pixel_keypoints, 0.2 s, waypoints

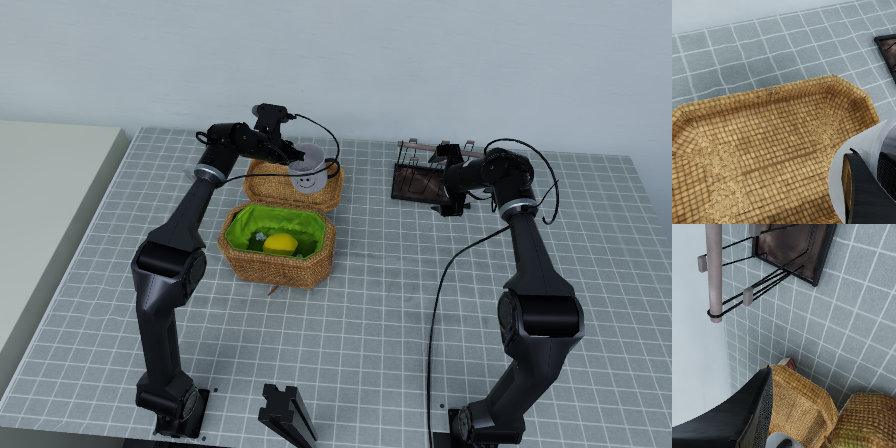R 226 -90 869, -31 5 95, 5 100 -3, 99. L -106 -166 924, 42 -2 91, 88 26 -40, 12. Camera 911, 1 -54 -84

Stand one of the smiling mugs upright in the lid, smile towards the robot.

R636423533609397534625473536 L430381528458392532451388525
